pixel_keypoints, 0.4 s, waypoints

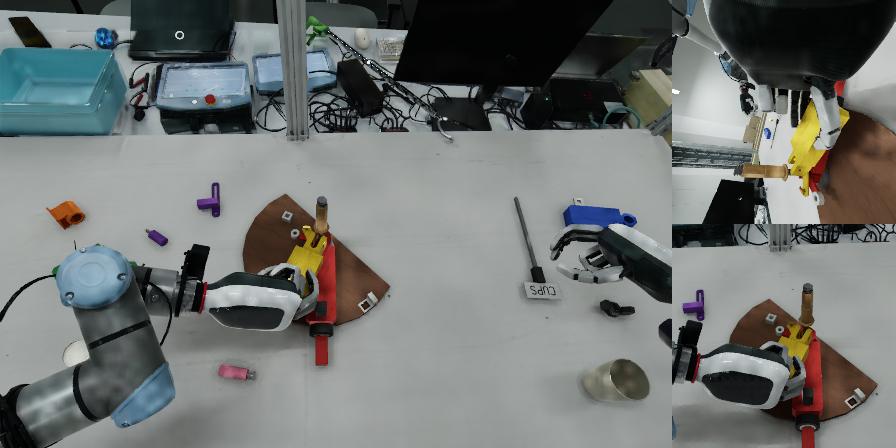R 428 64 705, -98 -2 18, 14 -70 70, 38, tips -29 109 192, -30 162 193, -52 159 185, -19 106 114, -62 116 85. L -87 113 761, 16 4 99, -92 -37 16, 63, tips -66 -92 182, -64 -173 186, -84 -159 173, -37 -102 119, -79 -117 77. Camera 844, 5 -50 -86

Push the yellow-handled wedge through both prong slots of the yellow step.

R795554500728570497720531503t500500500i500500500m500500500r500500500 L439589505450573500466584509t500500500i500501500r500500500
